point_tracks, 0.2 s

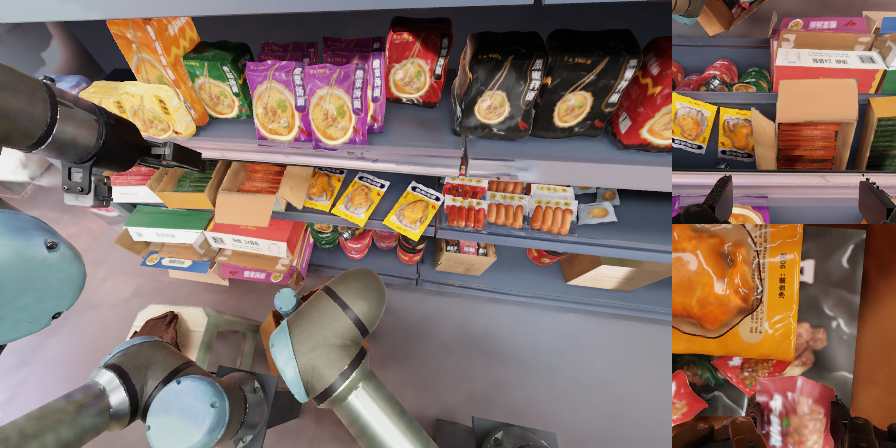R -144 391 1103, 2 51 86, -89 40 -21, 48. L -277 -104 485, 16 3 99, -98 -10 16, 87. Camera 1308, -9 -53 -85
0: (296.1, 313.5, 1.000)
1: (308.2, 316.1, 1.111)
2: (292.8, 324.1, 1.096)
10: (117.3, 144.6, 0.367)
11: (155.1, 164.0, 0.494)
12: (208.3, 167.8, 0.477)

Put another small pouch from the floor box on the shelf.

0: (295.8, 312.8, 0.994)
1: (307.9, 315.4, 1.104)
2: (292.4, 323.5, 1.090)
